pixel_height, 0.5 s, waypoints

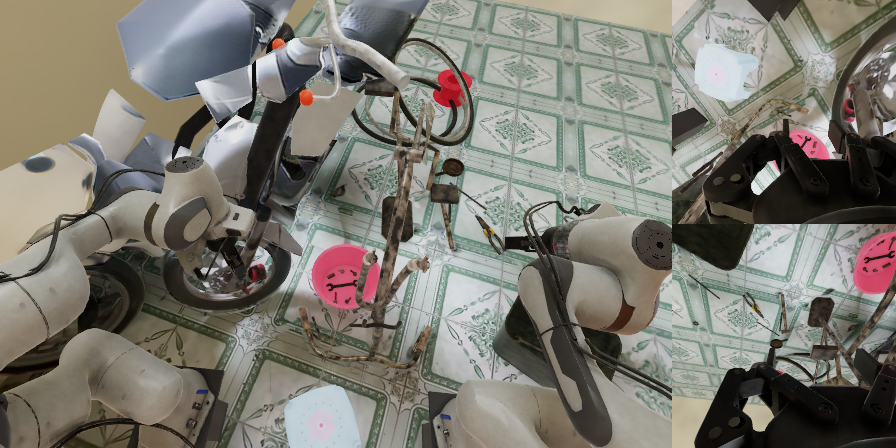R 459 709 403, 4 87 49, -100 1 7, 88. L -241 839 399, 9 98 -16, -58 18 79, 49. Camera 1395, 2 84 54, 100 -2 0

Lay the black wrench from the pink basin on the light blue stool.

L280291416505525488501
